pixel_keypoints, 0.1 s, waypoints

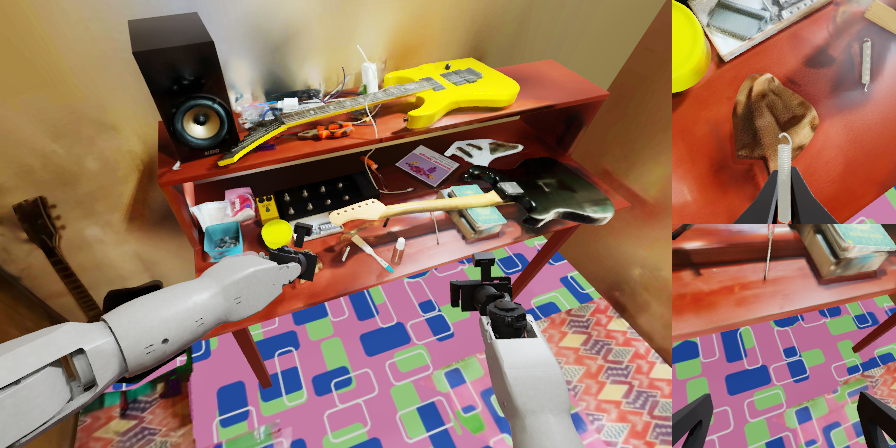R 344 149 837, 9 -20 98, 99 -8 -11, 89. L -88 107 909, 13 8 99, 97 19 -15, 8. Base. Camera 855, 1 -65 -76

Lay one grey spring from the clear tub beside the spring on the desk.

R652617500615589499657585500 L466566502482562502475560501 B500500500
